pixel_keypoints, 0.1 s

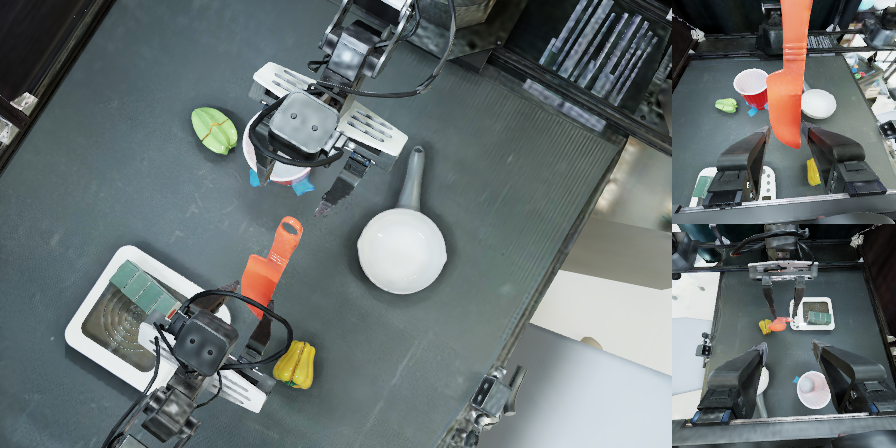R -42 -32 835, -39 75 54, -87 -49 7, 56. L -95 85 943, 45 -66 61, 86 50 -9, 37. Camera 1156, 0 -16 -99

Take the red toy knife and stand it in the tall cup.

R509300489492481486430428486 L357735510421621513406608509
